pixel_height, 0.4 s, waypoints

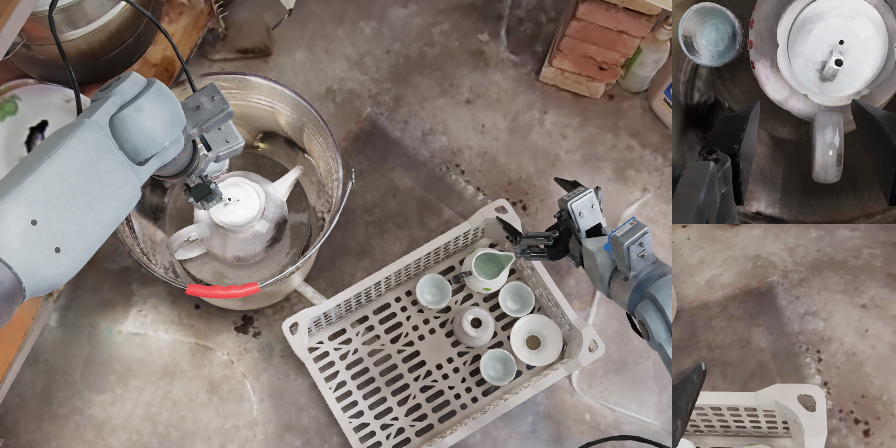R 265 1205 413, -46 57 68, 83 1 56, 101. L -176 1171 417, 11 99 11, 54 3 -84, 47. Camera 1444, 0 95 30, 100 0 0

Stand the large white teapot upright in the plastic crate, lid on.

L189222254489503510498
